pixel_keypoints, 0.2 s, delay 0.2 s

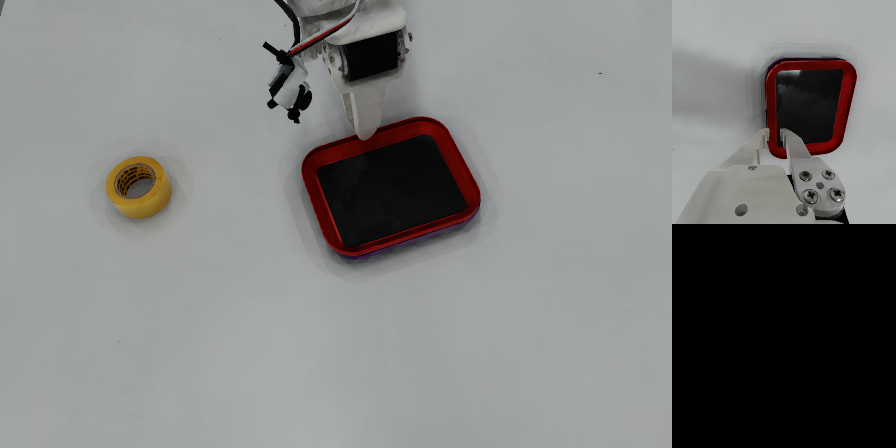R 19 -64 402, 8 63 77, 31 72 -62, 11. Camera 367, -8 -46 -88

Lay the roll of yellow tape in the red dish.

R452095432465290471484374431
